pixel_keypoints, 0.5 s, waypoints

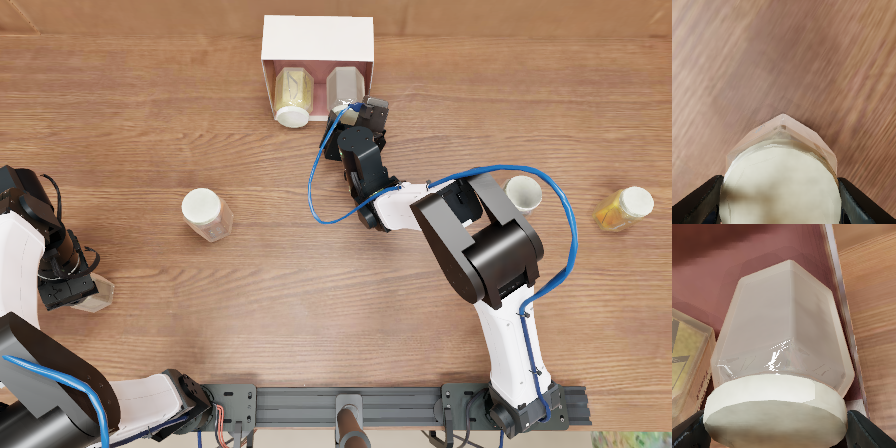R 22 -206 855, -16 -76 63, 93 9 35, 64. L -427 99 697, -31 45 84, -50 -83 26, 54. Camera 791, 2 -31 -95

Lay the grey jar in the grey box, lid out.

R523406501485339496535352505 L215544445226563447234591468
